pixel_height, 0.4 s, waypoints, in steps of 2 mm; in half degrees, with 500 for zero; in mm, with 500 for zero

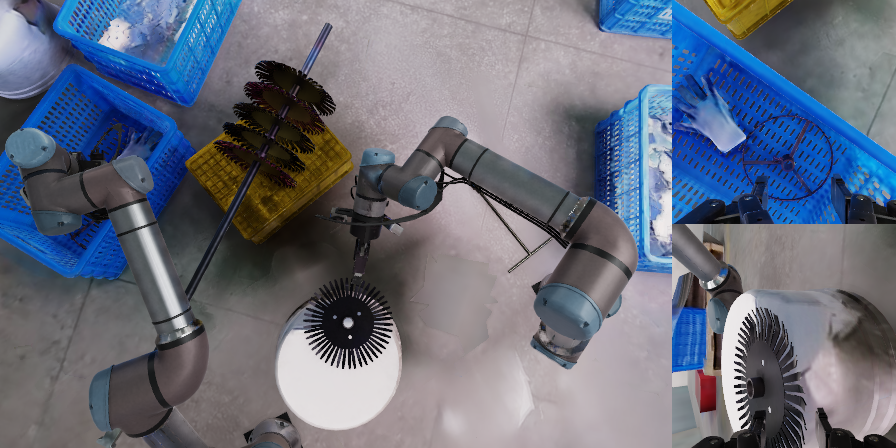R 53 1215 71, -14 51 -85, 9 86 50, 44. L -607 1147 273, -15 99 -3, 8 -2 -100, 55. Camera 1463, 0 99 16, 100 0 0

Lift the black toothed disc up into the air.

R358265110443502511506 L090191162500505499500
